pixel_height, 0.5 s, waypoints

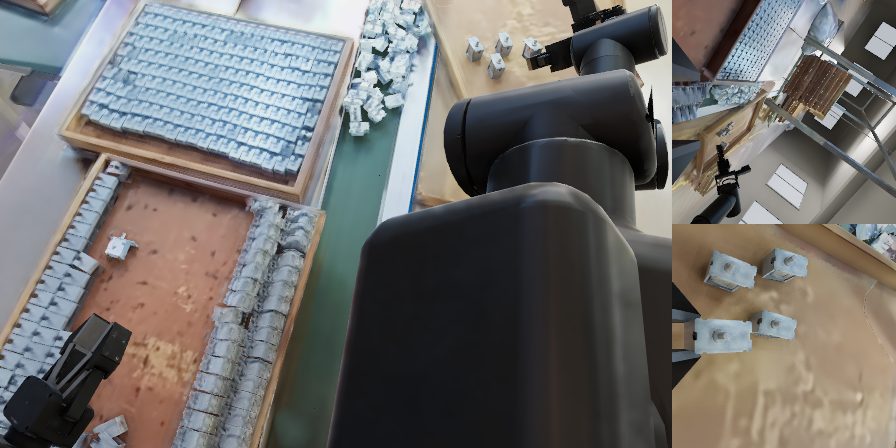R 432 792 747, -24 82 52, 91 0 42, 20. L -271 569 121, 43 7 90, 75 -58 -32, 45. Camera 830, 0 91 42, 100 0 0

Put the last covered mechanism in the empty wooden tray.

R533068017500500501480 L106332261500500500501
